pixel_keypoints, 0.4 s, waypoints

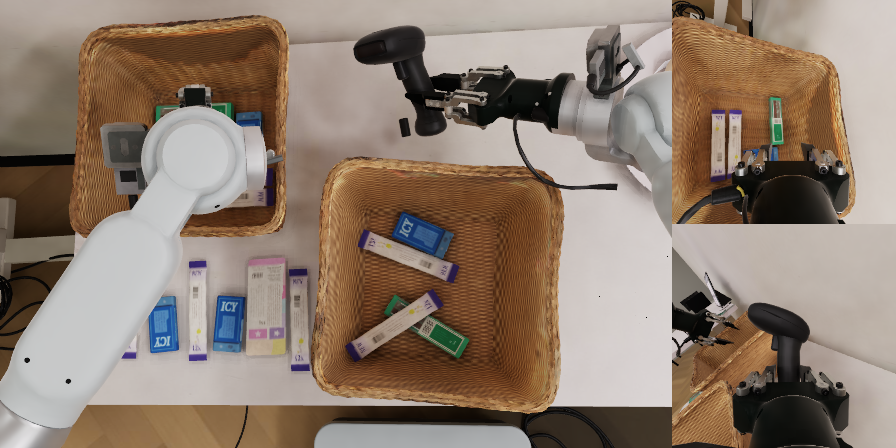R 110 -178 752, -82 -21 53, 53 -63 57, 35. L -186 -147 776, -20 -32 93, -1 -95 -32, 45. Camera 905, -10 -15 -98

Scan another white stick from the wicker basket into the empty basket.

R671313500579306514585294487 L431405363438350398433435389
